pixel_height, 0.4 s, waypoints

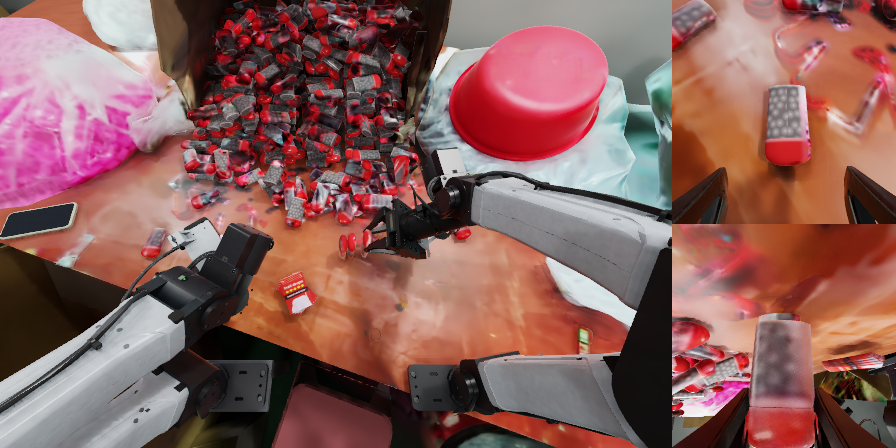R 69 481 208, -71 70 2, -4 -1 -100, 38. L -235 494 170, -43 72 54, 78 0 63, 70. Camera 555, 0 89 45, 100 0 0

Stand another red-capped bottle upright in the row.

R368241067501500498488 L223256044500499499499
